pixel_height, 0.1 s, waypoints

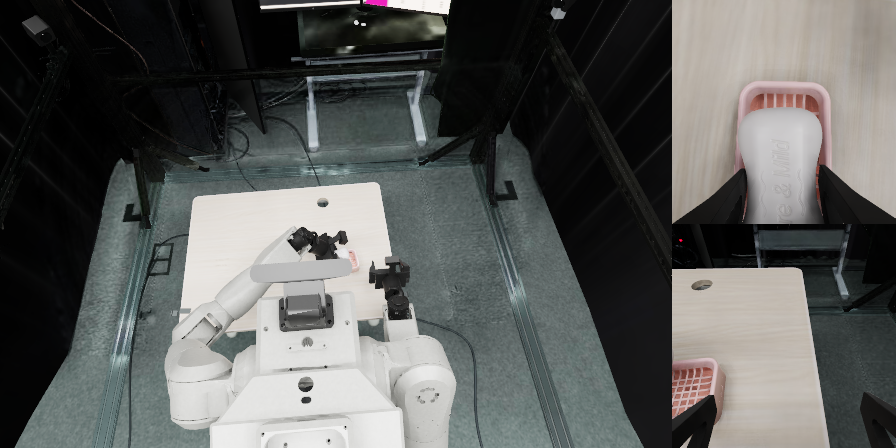R 155 1276 604, -8 37 92, 100 1 8, 89. L -19 1325 659, 56 82 12, 22 -1 -98, 44. Camera 1407, -1 86 51, 100 1 0

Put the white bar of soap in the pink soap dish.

R386263131 L338256075500500500456
